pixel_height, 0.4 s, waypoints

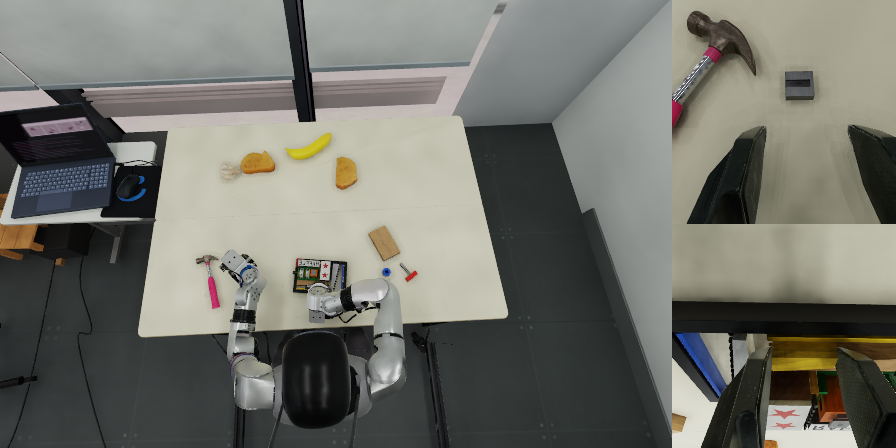R -49 1079 181, 2 94 35, -100 -1 7, 35. L -326 1064 262, -56 65 52, 68 0 73, 47. Camera 1104, 0 94 35, 100 0 0

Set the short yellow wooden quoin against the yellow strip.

R321287024500500499489 L237262040500500500501
